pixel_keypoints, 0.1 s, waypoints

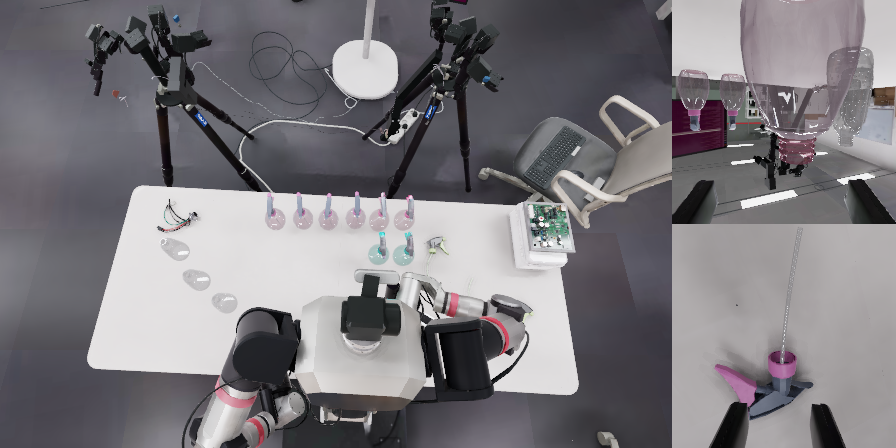R 228 339 1252, 5 55 83, -42 77 -48, 38. L -239 375 1169, -35 -72 60, -93 37 -9, 85. Camera 1386, 0 -32 -95

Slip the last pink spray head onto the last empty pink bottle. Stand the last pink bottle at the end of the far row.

R567624500565633498562651502 L439744507416701514448684516
